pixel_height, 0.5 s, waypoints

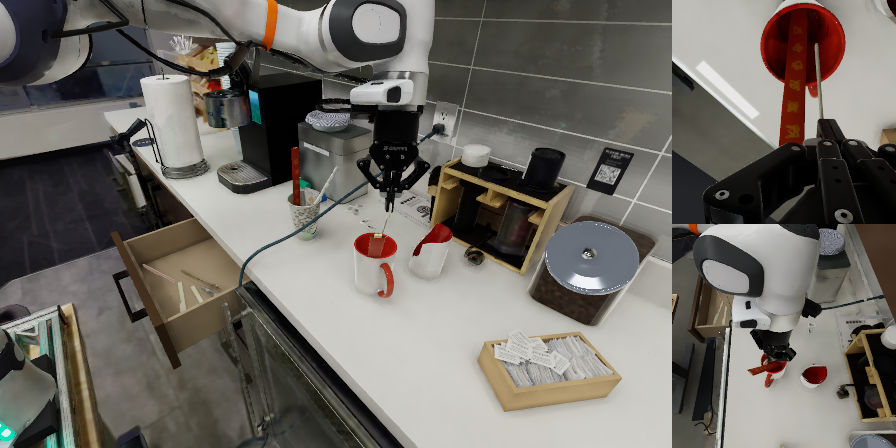R 99 299 518, -3 97 -23, 100 3 -1, 2. Camera 722, 0 55 83, 100 -1 0

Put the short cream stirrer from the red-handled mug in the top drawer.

R355189433518493513498
